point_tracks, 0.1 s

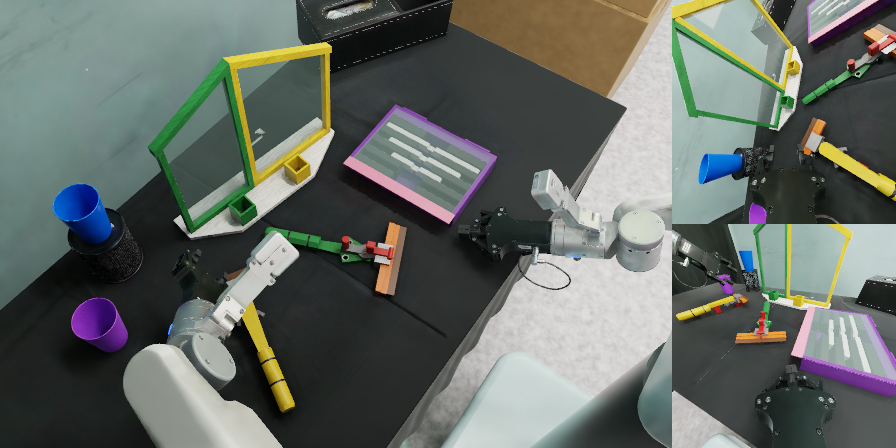R 212 13 941, -90 -5 43, 28 -82 49, 0. L -182 65 816, -12 -36 93, 68 65 34, 43. Camera 840, 0 -52 -86
0: (541.9, 236.4, 0.890)
1: (463.8, 237.1, 0.936)
2: (465.9, 227.0, 0.946)
10: (199.2, 311.6, 0.705)
11: (224.6, 283.5, 0.827)
12: (191.1, 255.6, 0.806)

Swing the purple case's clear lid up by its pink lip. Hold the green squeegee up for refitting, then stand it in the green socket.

0: (541.8, 236.3, 0.890)
1: (463.7, 237.1, 0.937)
2: (465.8, 227.0, 0.947)
10: (199.5, 296.5, 0.705)
11: (226.5, 280.0, 0.828)
12: (198.6, 247.5, 0.812)
